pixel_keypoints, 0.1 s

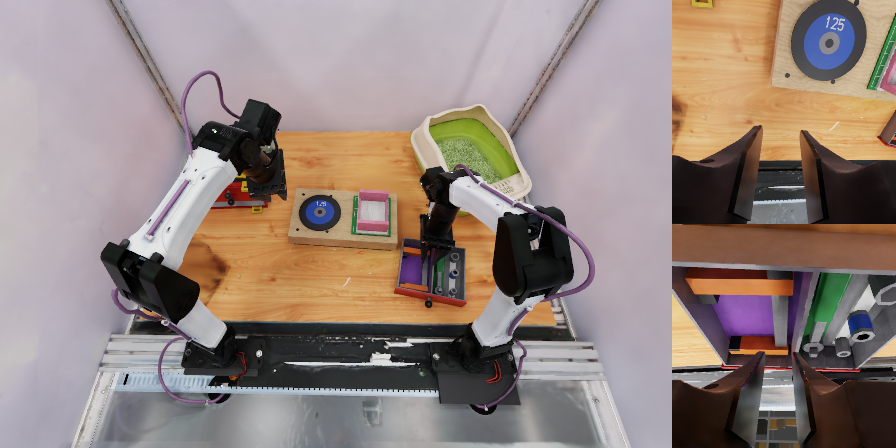R 251 93 855, -2 63 77, 98 15 -9, 21. L -143 -69 755, 10 11 99, 99 -14 -8, 34. Camera 854, -2 -50 -86

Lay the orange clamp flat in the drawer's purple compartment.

R616507455589542467611548467 L443453505463462507445465504
